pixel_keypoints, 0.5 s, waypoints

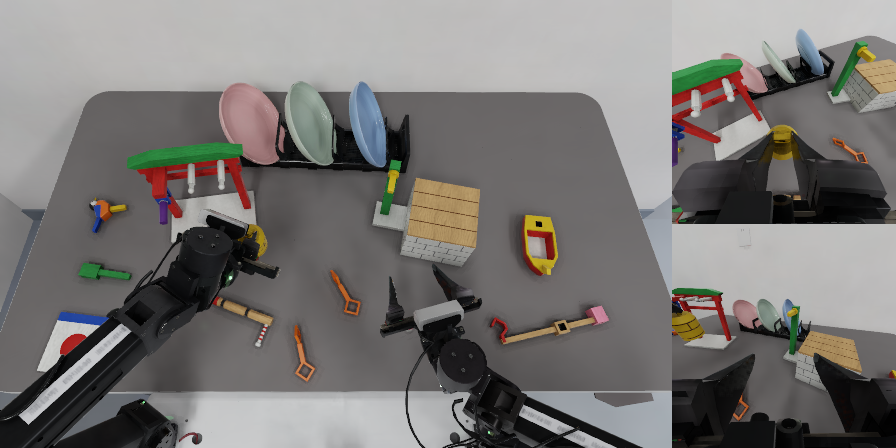R 135 92 748, -27 -78 56, 96 -25 12, 78. L -155 19 750, 23 -41 88, 93 35 -8, 20. Camera 880, 1 -45 -89

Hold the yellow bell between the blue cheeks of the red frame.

R572664531520583513568556514 L364545453401490458389486456
